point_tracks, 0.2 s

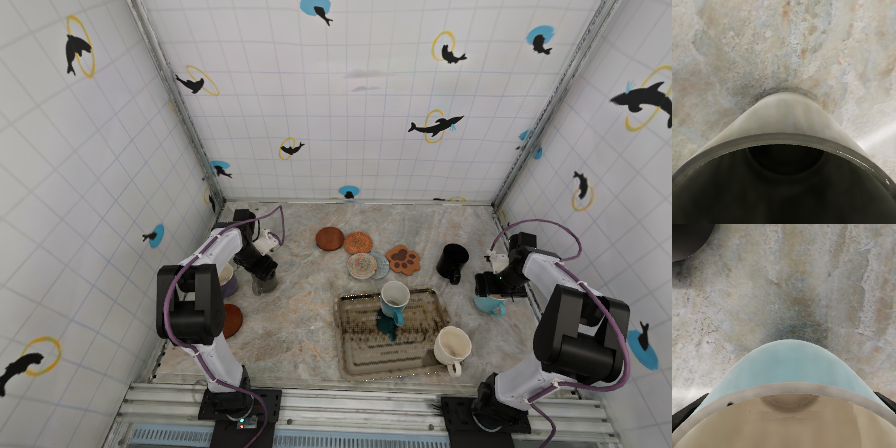R 470 206 869, 4 49 87, 100 0 -5, 81. L -236 147 914, 11 51 85, 83 42 -36, 80. Camera 864, -1 -66 -75
0: (510.4, 278.9, 0.765)
1: (474.0, 291.6, 0.871)
2: (508.2, 292.0, 0.867)
10: (248.0, 254.2, 0.812)
11: (273.8, 277.8, 0.896)
12: (250.7, 262.7, 0.932)

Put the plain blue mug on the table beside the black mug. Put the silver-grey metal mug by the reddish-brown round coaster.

0: (509.3, 277.4, 0.769)
1: (478.8, 288.8, 0.876)
2: (498.7, 289.2, 0.875)
10: (248.5, 255.7, 0.817)
11: (270.8, 275.2, 0.908)
12: (257.5, 266.3, 0.931)
